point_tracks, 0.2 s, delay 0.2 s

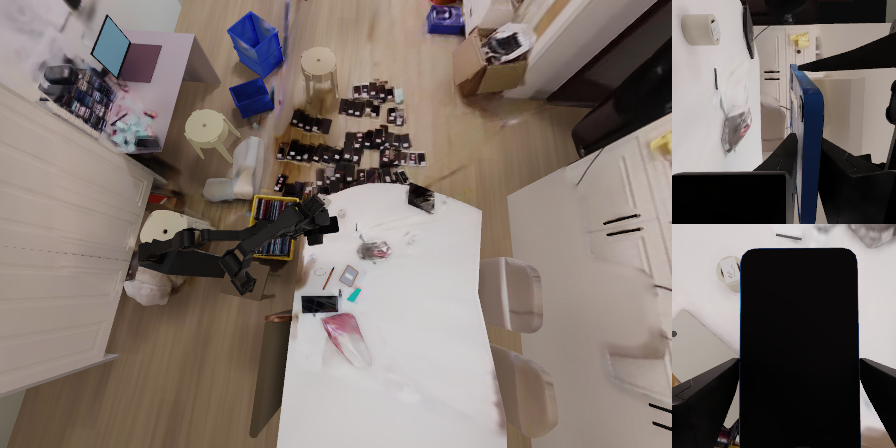R -69 6 1064, 37 16 92, 13 97 -22, 71. L -122 20 1073, 99 -13 3, 0 -23 -97, 6. Camera 1182, 1 -24 -97
0: (307.1, 220.7, 0.954)
1: (318.9, 215.4, 1.074)
2: (321.4, 235.5, 1.054)
10: (281.2, 232.1, 1.069)
11: (308.0, 228.0, 1.061)
12: (308.7, 229.2, 1.086)

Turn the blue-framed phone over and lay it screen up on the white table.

0: (307.2, 220.7, 0.954)
1: (319.1, 216.5, 1.073)
2: (321.3, 234.5, 1.055)
10: (281.3, 232.1, 1.071)
11: (307.8, 227.4, 1.050)
12: (309.0, 229.8, 1.099)
